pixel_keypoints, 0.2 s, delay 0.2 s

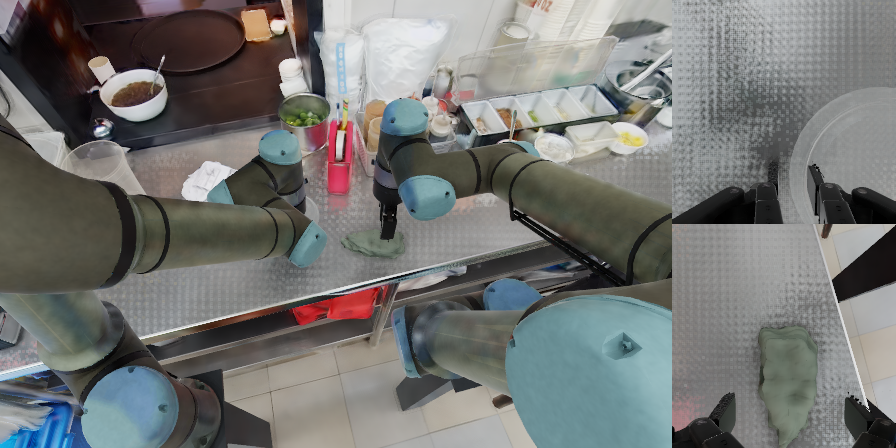R 112 -4 839, 0 55 84, -6 84 -55, 87. L -105 30 914, -1 55 84, -28 -80 53, 26. Camera 808, 0 -54 -84

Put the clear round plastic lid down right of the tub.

R554450500547468502548529497 L449440405452468429460511402
